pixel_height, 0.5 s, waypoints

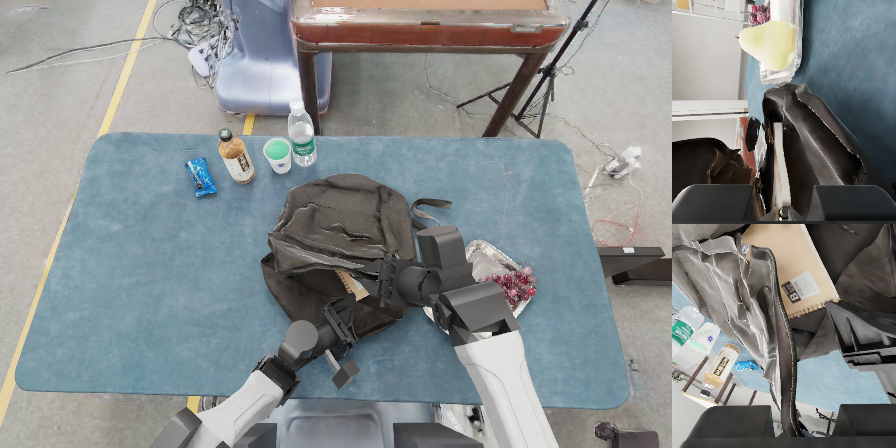R 34 628 171, -49 80 35, -16 31 -94, 11. L 23 809 166, 79 34 51, -23 94 -26, 6. Camera 885, -1 92 39, 100 1 0

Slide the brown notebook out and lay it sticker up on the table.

R360273257501498499489 L349300067497501501494
